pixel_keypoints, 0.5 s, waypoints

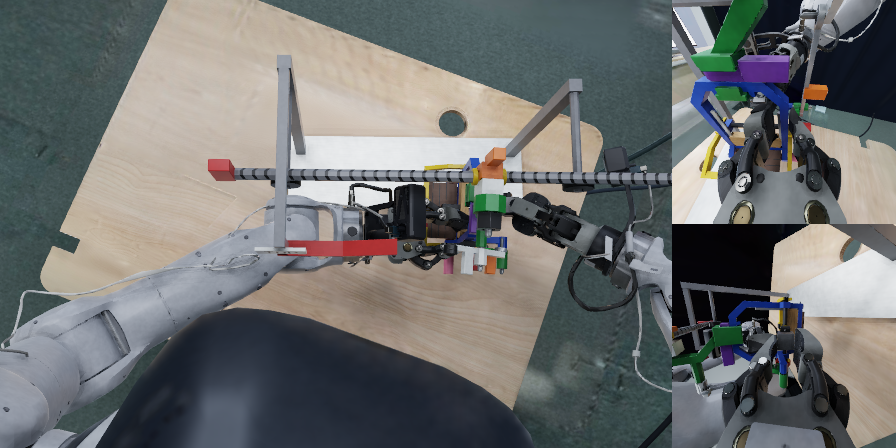R 254 -24 917, -77 -45 46, 45 14 88, 23. L 184 16 901, 100 -1 -2, 1 99 -15, 15. Camera 1092, 0 -16 -99

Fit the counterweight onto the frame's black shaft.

R759524510671465492679476517 L545525494633542499629492501
